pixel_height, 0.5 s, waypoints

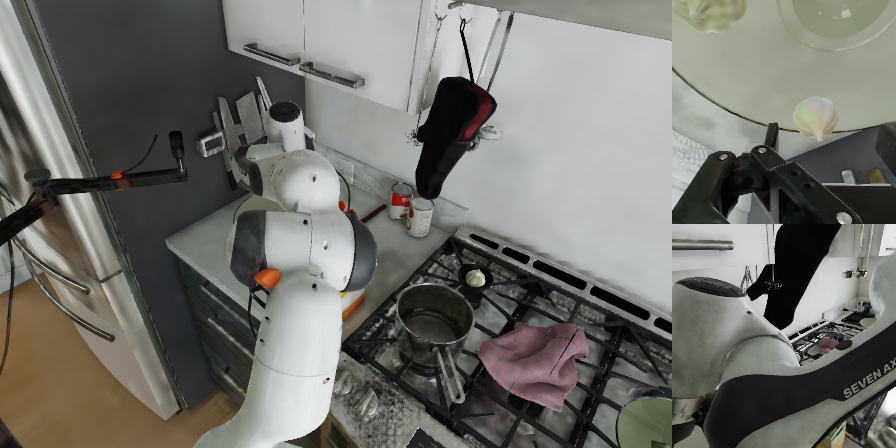R -132 707 1049, -8 87 48, -99 0 -17, 73. Camera 892, 1 63 78, 100 -2 0

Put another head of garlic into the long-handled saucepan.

R286192128502501501501
